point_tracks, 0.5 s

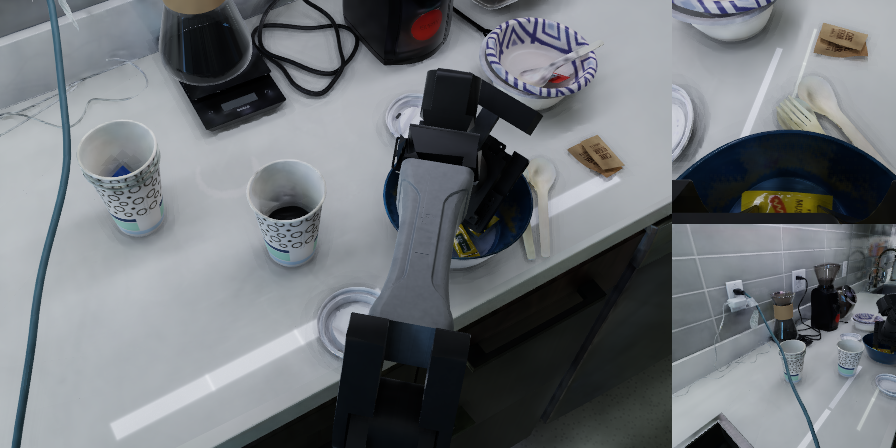R 161 -18 988, 45 5 89, 74 55 -40, 49. Camera 813, 0 -58 -82
0: (432.8, 202.8, 0.881)
1: (443.4, 194.9, 1.002)
2: (488.1, 224.9, 0.974)

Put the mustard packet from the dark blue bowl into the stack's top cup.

0: (433.8, 195.9, 0.868)
1: (445.1, 186.5, 0.988)
2: (488.5, 215.8, 0.963)
